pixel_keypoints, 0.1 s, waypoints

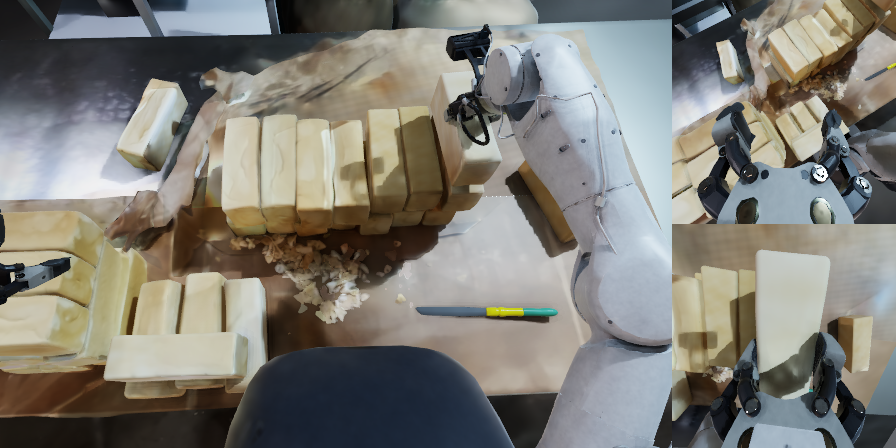R 263 -224 769, -3 -7 100, 98 -19 2, 76. L -388 25 488, 37 -40 84, 88 44 -19, 99. Camera 922, 0 -39 -92

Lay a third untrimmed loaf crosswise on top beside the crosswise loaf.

R656311497608340497650328498 L109604497233558499169499498
